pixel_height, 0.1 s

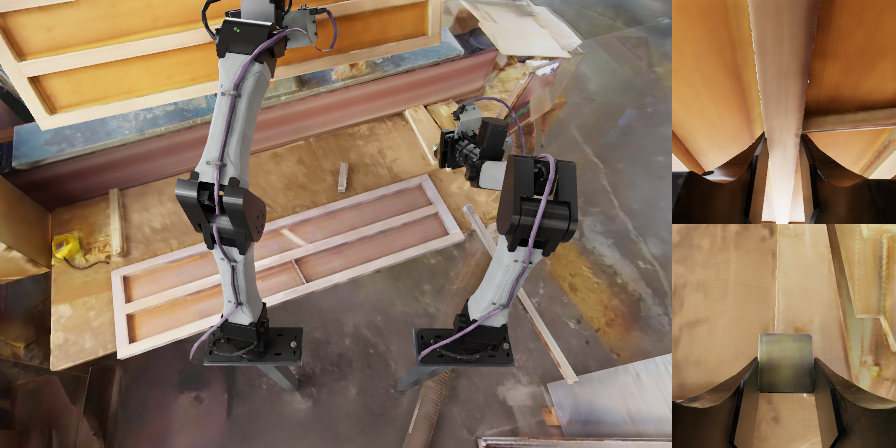R 296 784 662, -27 46 85, 96 3 29, 40. L -194 445 676, -30 44 85, 13 90 -42, 24. Camera 856, 0 88 48, 100 0 0

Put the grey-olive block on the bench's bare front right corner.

R458155089504499500460 L236030412500500500476
